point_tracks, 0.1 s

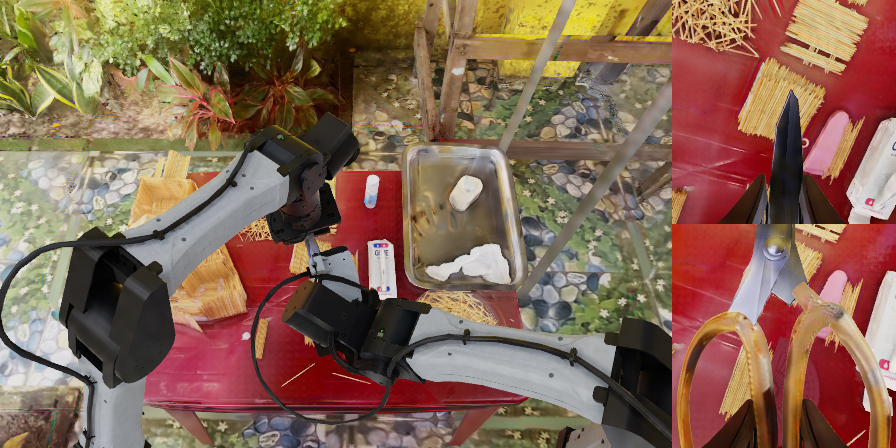R -2 123 791, -20 -11 97, 94 -31 16, 23. L -47 12 836, 2 34 94, 95 -30 8, 18. Camera 856, 0 -49 -87
0: (353.8, 330.6, 0.674)
1: (321.2, 311.2, 0.787)
2: (348.4, 301.5, 0.795)
10: (299.4, 203.0, 0.724)
11: (317.5, 227.8, 0.838)
12: (294.6, 235.0, 0.835)

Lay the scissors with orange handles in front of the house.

0: (353.3, 331.1, 0.674)
1: (323.9, 310.2, 0.788)
2: (344.3, 303.0, 0.793)
10: (300.3, 202.7, 0.725)
11: (312.7, 228.9, 0.839)
12: (300.7, 232.7, 0.838)
